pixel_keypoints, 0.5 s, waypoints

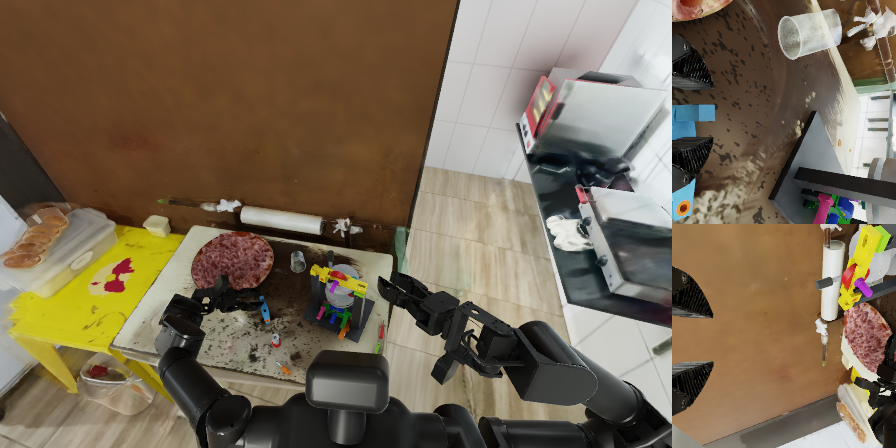R 119 128 721, -62 -35 70, -77 14 -62, 36. L -313 306 1302, 80 12 59, 37 68 -63, 40. Camera 1207, 2 -68 -73

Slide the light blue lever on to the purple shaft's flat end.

R596628500560580500544590500 L396614503426620506423605500
